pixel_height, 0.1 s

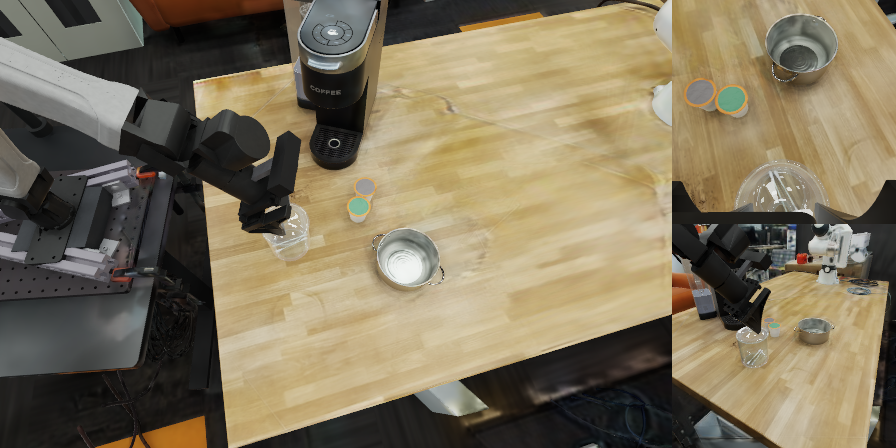R -103 541 286, 64 77 -4, -7 0 -100, 55. Camera 664, 0 89 45, 100 1 0

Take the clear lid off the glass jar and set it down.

R282217124500499499501
